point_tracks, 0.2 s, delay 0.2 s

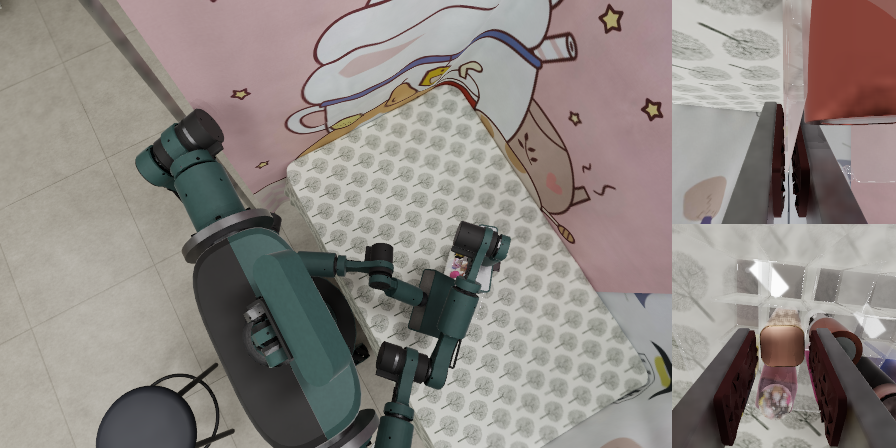R 352 110 1074, 10 23 97, -21 96 -20, 23. L 323 236 1060, 80 37 46, 31 -93 20, 2. Camera 1160, 0 -22 -98
0: (481.7, 259.2, 0.958)
1: (471.6, 257.8, 1.078)
2: (469.3, 273.8, 1.069)
10: (428.4, 301.9, 1.004)
11: (461.9, 310.9, 1.062)
12: (459.7, 319.2, 1.058)

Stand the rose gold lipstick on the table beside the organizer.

0: (483.5, 258.6, 0.946)
1: (472.9, 258.7, 1.066)
2: (470.9, 272.2, 1.059)
10: (428.1, 301.8, 1.006)
11: (461.1, 311.1, 1.065)
12: (459.2, 318.6, 1.061)
